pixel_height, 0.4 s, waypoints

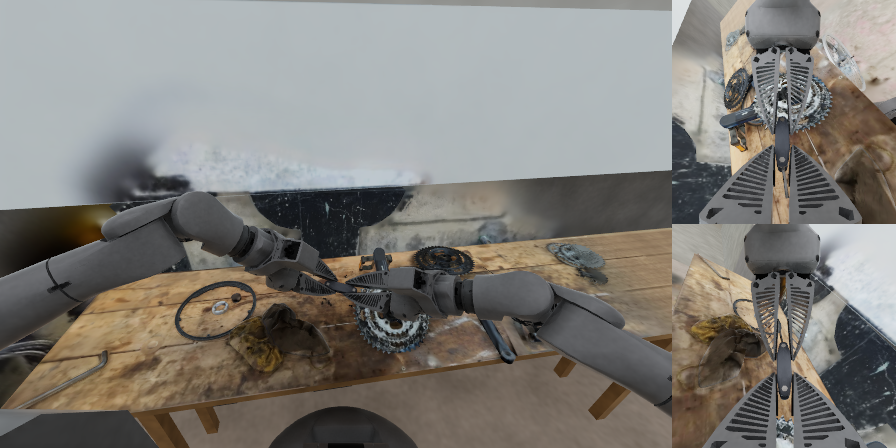R 34 446 465, -76 42 50, 22 -56 80, 19. L -15 435 468, 60 72 35, -21 56 -80, 19. Base. Camera 570, 0 50 86, 100 0 0

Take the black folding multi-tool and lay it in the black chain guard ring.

R351290125500500500526 L331285135500500500489 B500500500
